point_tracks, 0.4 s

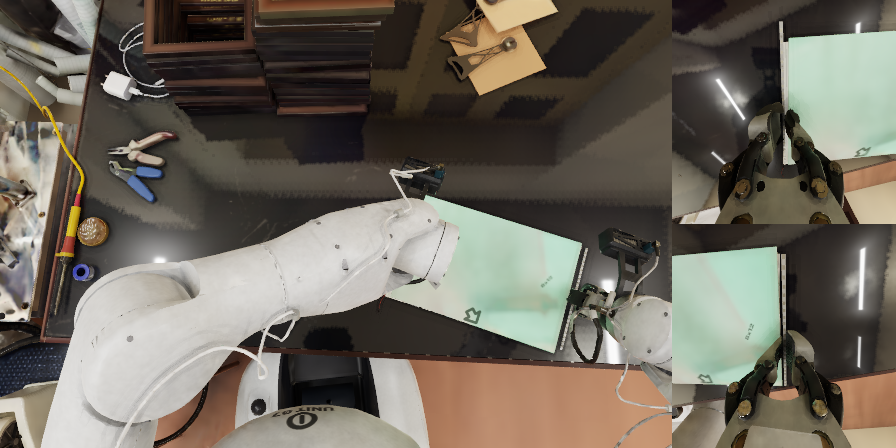R 428 128 745, 6 -7 100, 94 34 -3, 3. L 132 19 767, 16 -2 99, 93 33 -14, 3. Camera 775, 0 -19 -98
0: (618.9, 315.6, 0.625)
1: (571.3, 294.2, 0.745)
2: (583.6, 298.6, 0.744)
10: (409.0, 237.7, 0.648)
11: (414.1, 236.4, 0.765)
12: (402.3, 232.3, 0.769)

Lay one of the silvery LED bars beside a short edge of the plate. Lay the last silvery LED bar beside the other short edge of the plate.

0: (618.3, 315.6, 0.627)
1: (567.5, 293.1, 0.747)
2: (586.7, 300.0, 0.746)
10: (407.4, 236.9, 0.650)
11: (416.6, 236.8, 0.765)
12: (398.1, 230.4, 0.771)
